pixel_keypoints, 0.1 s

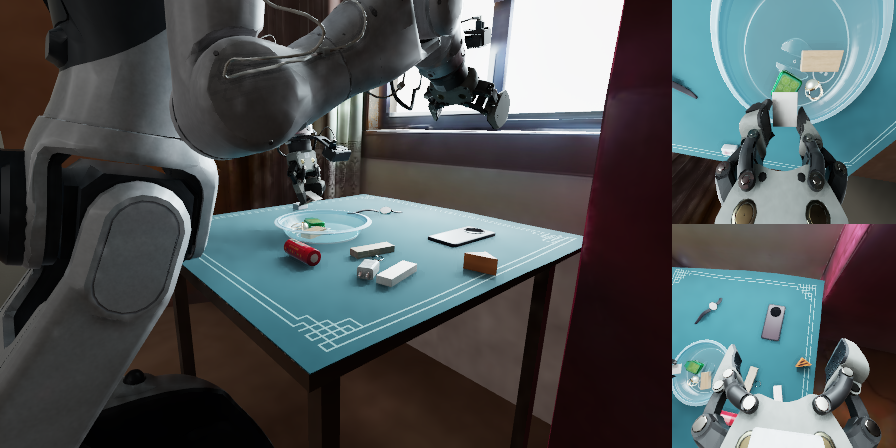R 247 -191 700, 55 41 73, 73 19 -66, 121. L -69 -67 954, 17 98 13, -58 21 -79, 32. Camera 259, 0 -97 -25

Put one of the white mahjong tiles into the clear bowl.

L465402496471475509476472483
